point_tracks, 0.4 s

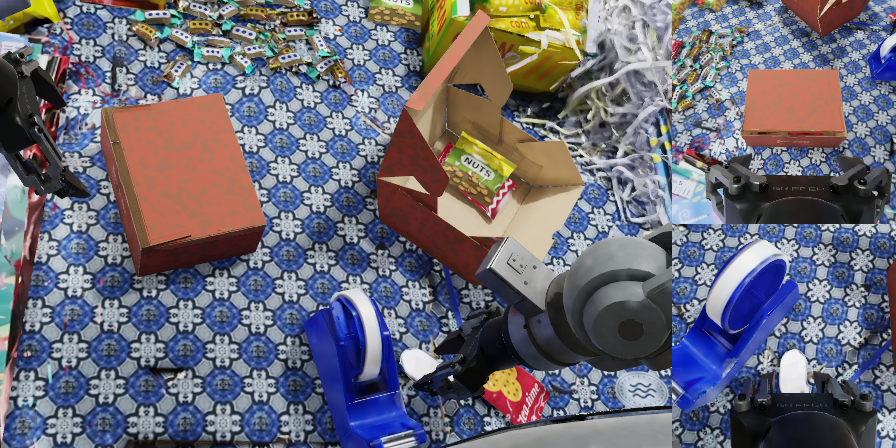R 100 154 933, -44 32 84, 52 -68 52, 47. L -244 -70 818, 26 30 92, 33 86 -38, 101. Camera 855, 25 -47 -85
0: (495.1, 345.5, 0.832)
1: (414.6, 392.0, 0.916)
2: (443.3, 344.4, 0.951)
10: (-1.5, 93.3, 0.708)
11: (91.7, 204.7, 0.795)
12: (63.2, 97.7, 0.841)

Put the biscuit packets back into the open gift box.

0: (562.0, 341.9, 0.788)
1: (466.0, 394.8, 0.868)
2: (502.7, 334.4, 0.911)
10: (-1.3, 93.3, 0.709)
11: (91.8, 205.1, 0.795)
12: (63.4, 97.6, 0.842)
